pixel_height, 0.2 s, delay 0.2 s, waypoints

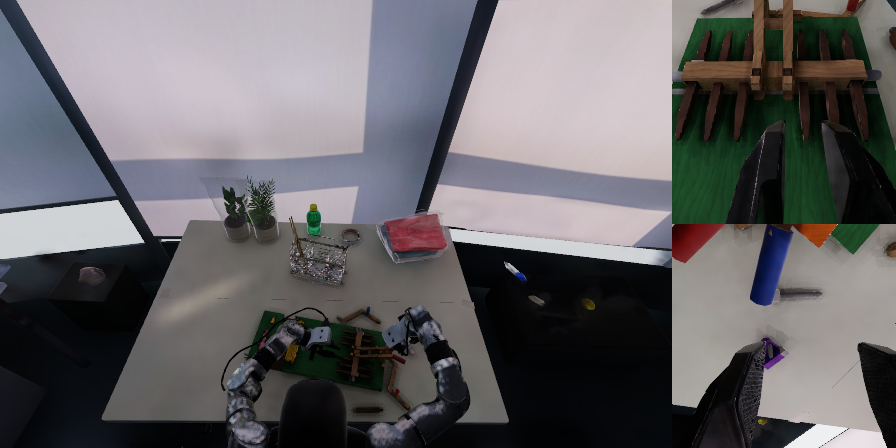R 248 936 431, 5 98 21, -46 -16 87, 50. L 30 1002 395, 85 50 -15, -17 0 -98, 21. Camera 1073, 2 73 69, 100 -3 0

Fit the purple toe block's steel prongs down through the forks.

R421333108510467477501 L336352071500500500501
